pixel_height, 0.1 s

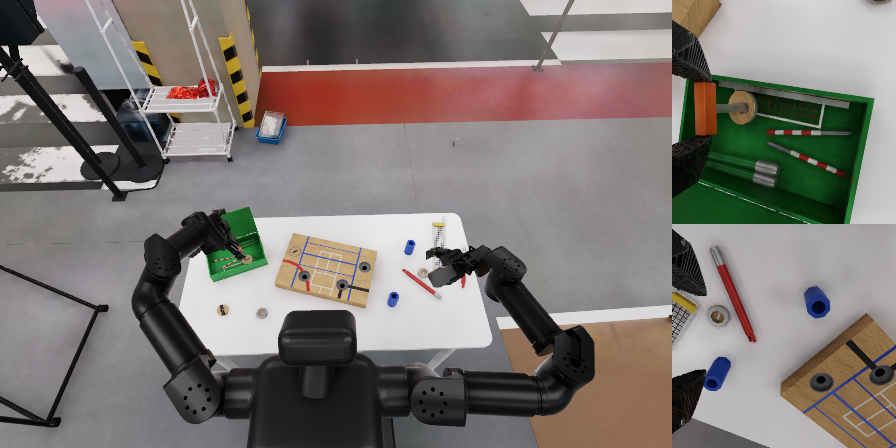R 333 1121 544, -25 91 34, -46 -42 78, 70. L -382 1219 667, 22 97 13, -52 0 85, 50. Camera 1327, 0 84 55, 100 1 0

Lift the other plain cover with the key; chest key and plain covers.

R432268206500500500501 L242252101500500500458
